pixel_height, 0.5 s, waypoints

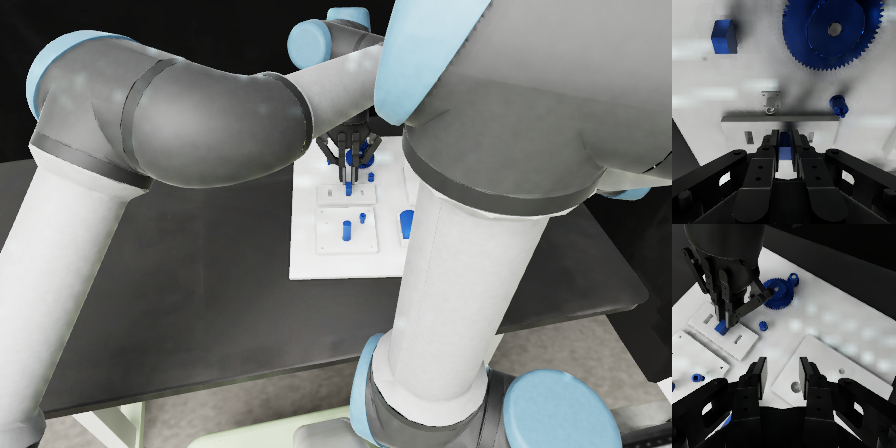R 153 569 683, -32 85 42, 81 0 59, 30. L 24 659 712, 1 90 -43, 100 0 3, 11. Camera 703, 0 75 66, 100 0 0

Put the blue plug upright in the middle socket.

R421149134500500500501 L349176040500500500490
